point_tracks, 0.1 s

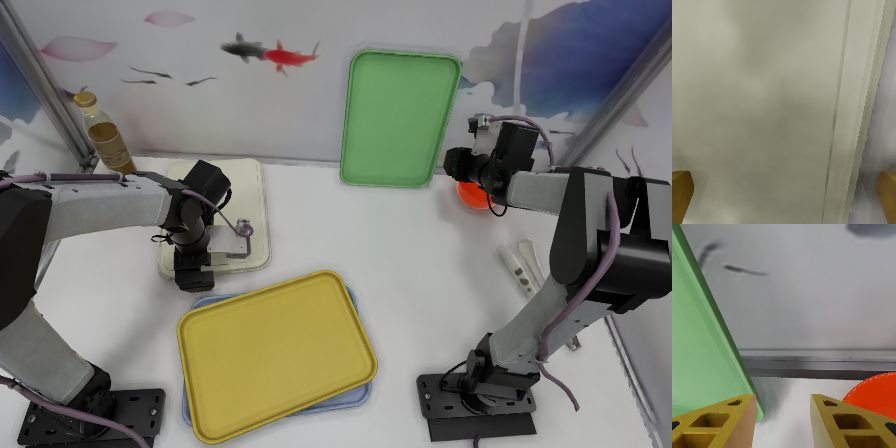R 270 -145 850, -19 -38 90, 97 6 23, 26. L -266 66 765, -12 41 90, 16 90 -39, 93. Camera 707, 9 -57 -82
0: (488.3, 172.4, 0.741)
1: (448.9, 157.4, 0.844)
2: (467.6, 159.5, 0.855)
10: (188.8, 233.6, 0.657)
11: (202.8, 284.9, 0.743)
12: (201.5, 231.3, 0.787)

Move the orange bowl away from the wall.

0: (511.0, 160.4, 0.722)
1: (466.7, 155.2, 0.832)
2: (488.1, 160.9, 0.843)
10: (188.8, 233.6, 0.657)
11: (202.9, 285.0, 0.743)
12: (201.4, 231.2, 0.787)
